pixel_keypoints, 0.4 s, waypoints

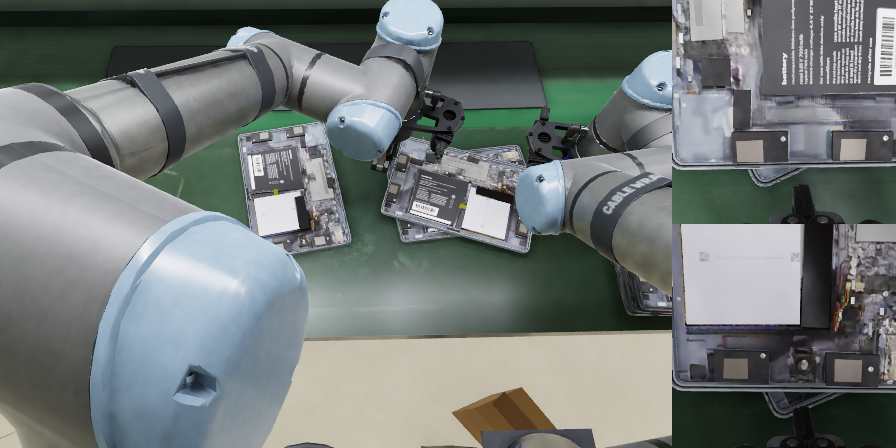R 360 -28 790, -1 41 91, 30 -87 40, 0. L 85 -107 823, -1 41 91, -30 87 -39, 0. Camera 747, 1 -41 -91

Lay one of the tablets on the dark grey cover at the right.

R742427519707488517708474516 L556357518546426514549408517
